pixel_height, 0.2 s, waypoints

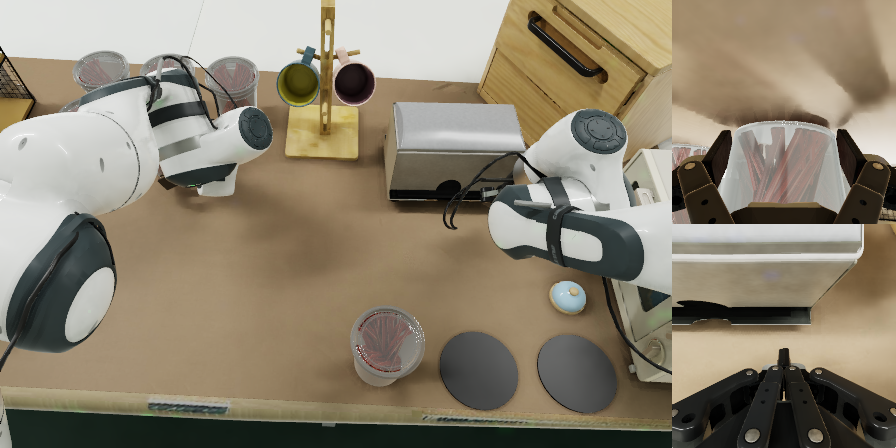R 344 787 533, 0 95 30, 100 0 1, 0. L -304 845 665, -58 73 35, -51 1 -86, 83. Camera 857, 3 85 53, 100 -4 0

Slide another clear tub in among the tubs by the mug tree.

R501207069500500500499 L176160010500500505460
